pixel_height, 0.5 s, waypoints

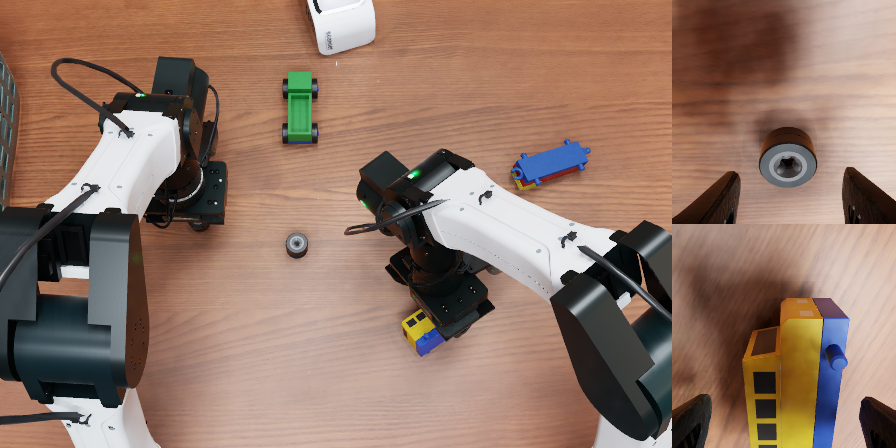R 141 878 199, 16 96 -24, 53 -29 -80, 71. L -162 879 321, 0 100 -1, 100 0 -1, 45. Camera 916, 2 94 33, 100 -2 0

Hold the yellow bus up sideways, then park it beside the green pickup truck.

R441314034499499499497 L196214037500500500501
